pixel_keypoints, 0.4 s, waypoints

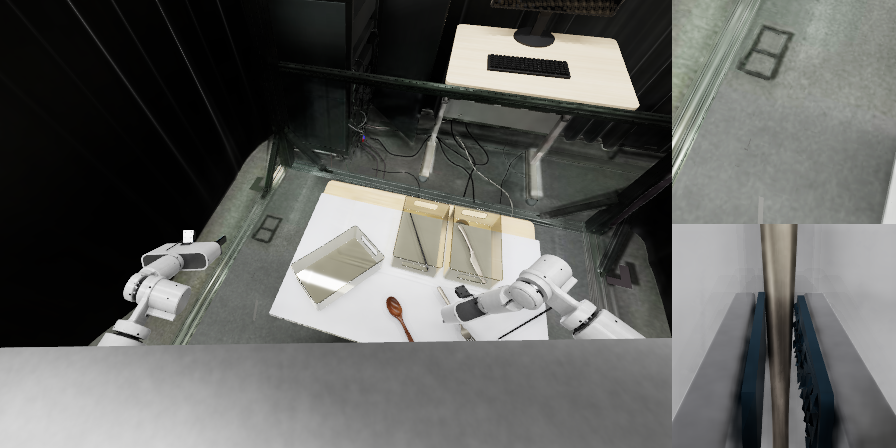R 343 251 843, -5 37 93, 95 -28 16, 8. L -396 50 891, 1 -24 97, 100 -4 -2, 94. Base. Camera 887, -3 -56 -83

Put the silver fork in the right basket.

R644609454620620461625616459 L352544500390523500353525500 B500500500
